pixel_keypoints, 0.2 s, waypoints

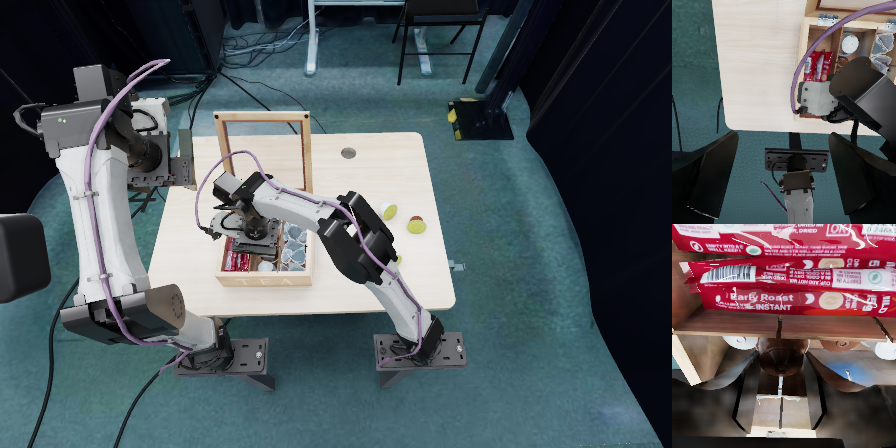R -170 65 896, -21 53 82, 0 -84 54, 42. L -322 -76 677, -3 3 100, 100 -6 3, 87. Camera 866, 0 -50 -87

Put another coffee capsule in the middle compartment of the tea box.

R440504518434552521436523514 L302425500
